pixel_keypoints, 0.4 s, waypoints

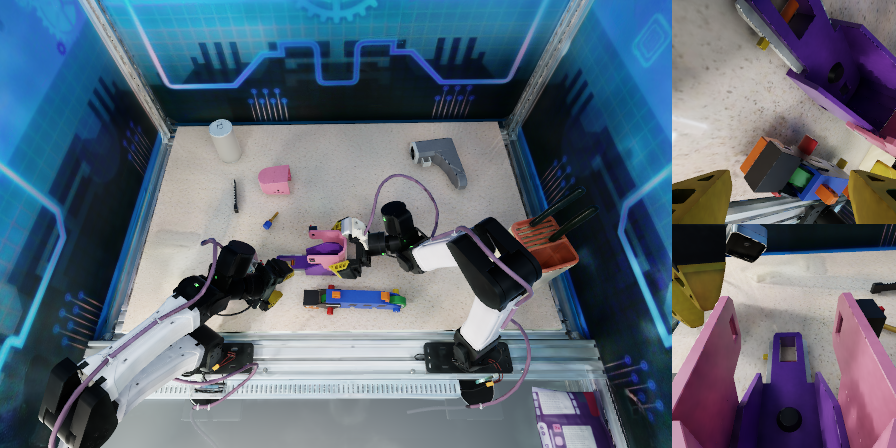R -6 64 942, -96 14 26, 1 -86 51, 91. L -126 145 915, 61 8 79, 49 -82 -30, 60. Camera 951, -2 -49 -87

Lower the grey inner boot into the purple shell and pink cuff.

R546528496498570494499506497 L409593500457568499440609501
